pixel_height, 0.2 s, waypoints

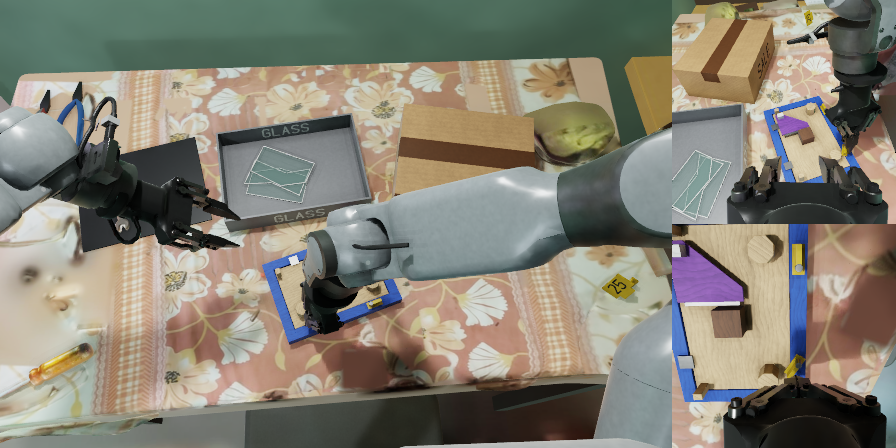R -48 874 199, -25 96 -9, 36 1 -93, 0. L -153 697 298, 67 74 3, 4 0 -100, 44. Camera 916, 0 91 41, 100 0 0

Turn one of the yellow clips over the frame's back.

R309319042500500500500 L233231219500500500501
